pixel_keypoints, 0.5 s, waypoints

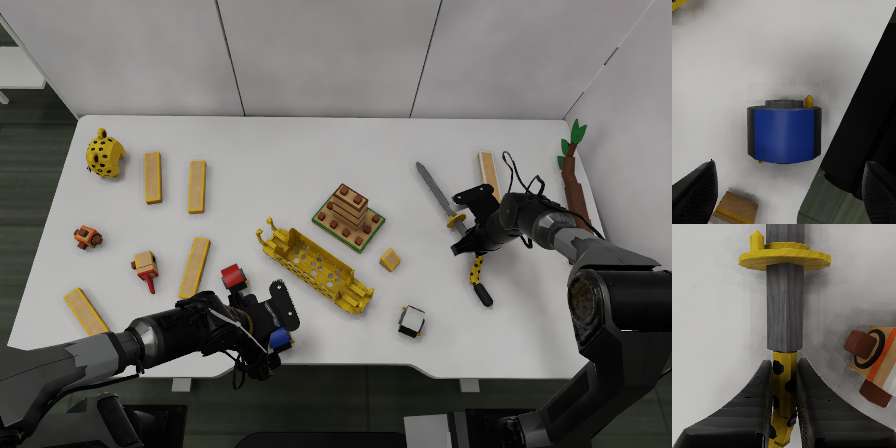R 279 42 894, -8 29 95, 92 -35 19, 12. L -124 199 766, 18 34 92, 42 83 -38, 79. Camera 856, 2 -43 -90

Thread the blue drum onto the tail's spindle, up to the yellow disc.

R662504501631530503640524500 L403659500439709501420634499
